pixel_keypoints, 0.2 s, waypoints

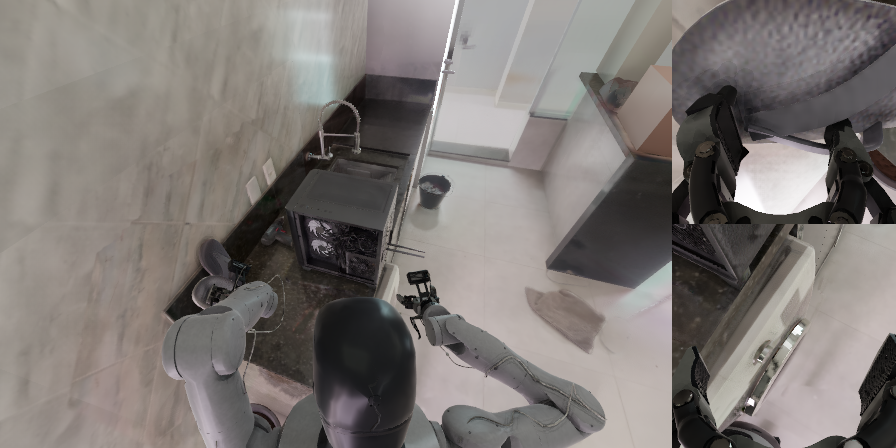R 282 251 1038, -12 -19 97, 99 -14 9, 120. L -400 253 985, -71 13 69, 67 42 61, 63. Camera 1103, -4 -70 -71

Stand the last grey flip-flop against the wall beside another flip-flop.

R591626500558607500597598500 L379615526368614504357606529
